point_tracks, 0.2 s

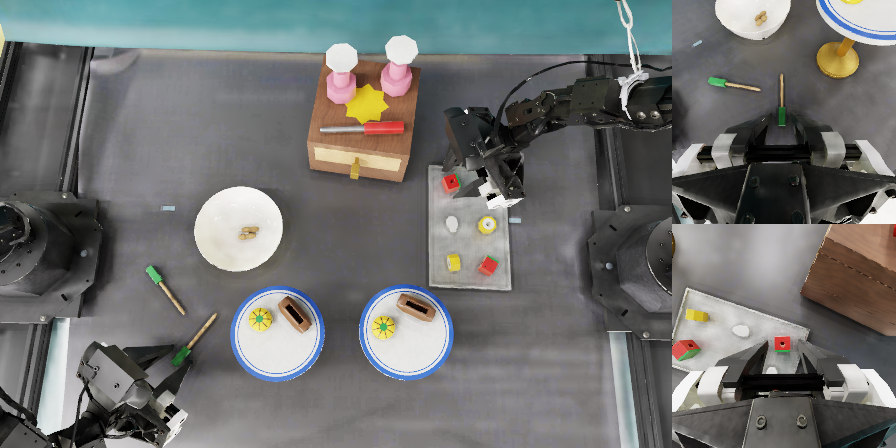R 189 -68 823, -47 39 79, -29 -92 28, 43. L -230 194 749, 44 -34 83, 79 58 -18, 29. Camera 787, -1 -29 -96
0: (509.8, 142.1, 0.728)
1: (461.6, 198.8, 0.814)
2: (447.8, 163.7, 0.832)
10: (110.9, 411.1, 0.650)
11: (189.9, 368.6, 0.745)
12: (164.7, 347.2, 0.754)

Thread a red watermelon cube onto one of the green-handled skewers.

0: (510.1, 141.9, 0.729)
1: (459.1, 192.2, 0.818)
2: (450.2, 170.0, 0.829)
10: (111.2, 411.1, 0.650)
11: (182.5, 362.2, 0.748)
12: (172.3, 353.6, 0.751)
